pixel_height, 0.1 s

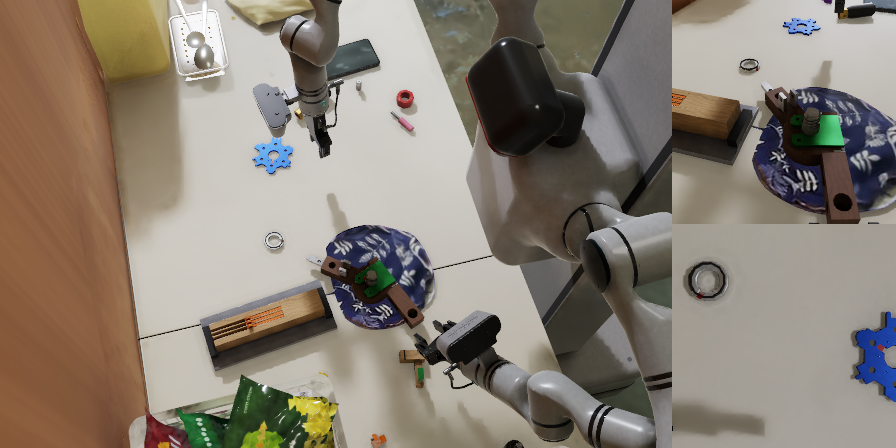R -34 1290 835, 5 100 2, -42 0 91, 39. L 165 1282 435, -41 71 58, 82 -1 58, 37. Camera 1385, 0 89 45, 100 0 0

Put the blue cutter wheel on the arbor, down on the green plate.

R314135093499501500499 L431334103500500500502
